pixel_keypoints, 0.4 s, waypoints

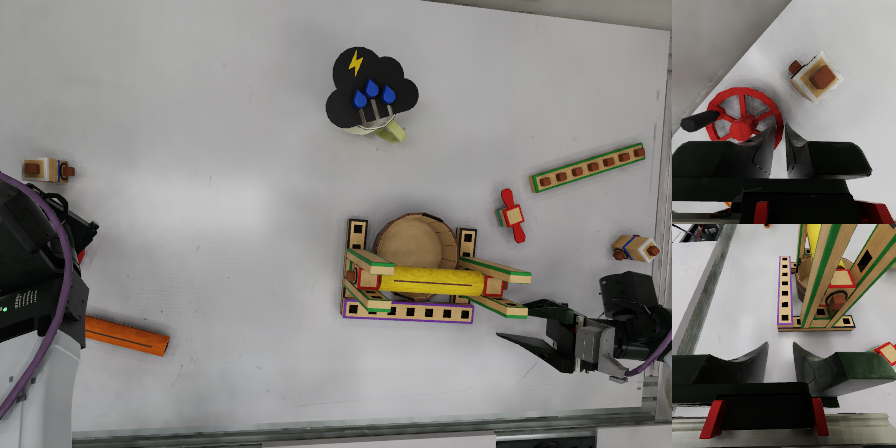R 286 166 714, -99 -7 11, 6 -100 -2, 39. L -391 -8 621, -54 -45 71, 70 -71 8, 11. Camera 702, 16 5 -98

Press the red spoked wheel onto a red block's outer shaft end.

R748660500670674500673625500 L242568428240491440228506440
